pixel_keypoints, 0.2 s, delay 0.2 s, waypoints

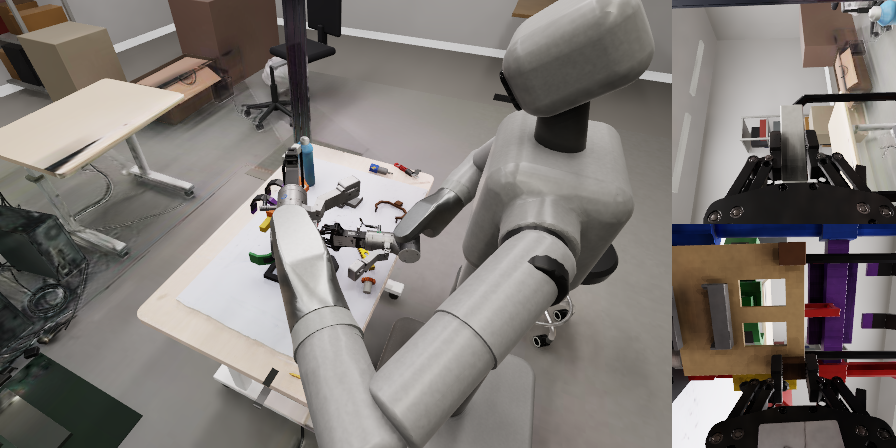R -52 33 1021, -99 -9 11, -1 -72 -69, 18. L -95 -148 805, -8 -69 72, -1 73 69, 18. Camera 844, 0 -72 -69

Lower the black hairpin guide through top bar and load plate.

R524523500482521494481513506 L458466526459422517458411533
